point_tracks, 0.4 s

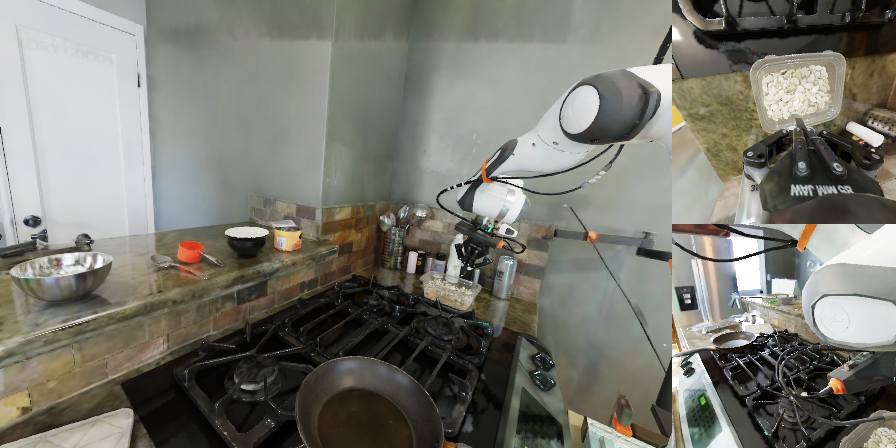R 453 167 953, -25 90 35, -63 -43 65, 2. Camera 417, 8 -98 -19
0: (478.8, 241.3, 0.911)
1: (466.9, 272.8, 0.946)
2: (461.2, 269.5, 0.960)

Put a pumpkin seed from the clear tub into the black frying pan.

0: (474.7, 240.9, 0.906)
1: (462.4, 272.4, 0.942)
2: (456.8, 269.1, 0.955)
